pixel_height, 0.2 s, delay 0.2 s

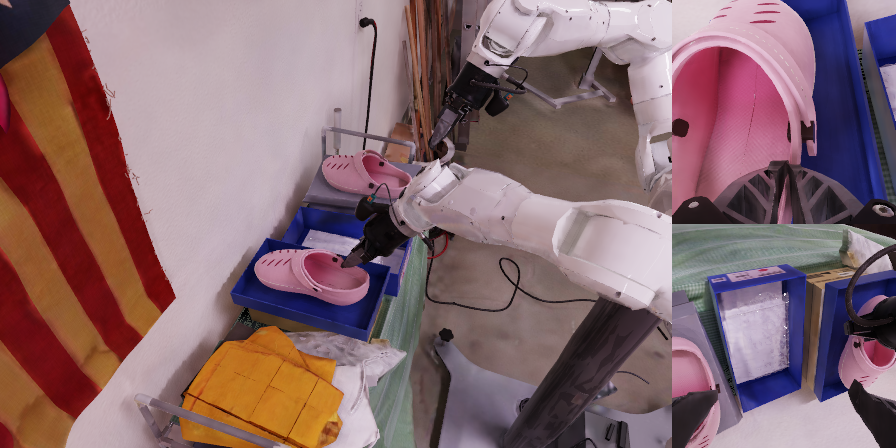R 213 530 810, -46 86 -23, -36 -42 -84, 87. L 27 710 611, -65 76 1, 35 29 89, 6. Camera 889, 0 70 72, 100 0 0

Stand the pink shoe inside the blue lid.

R436137359500500500501 L349272152499501499494
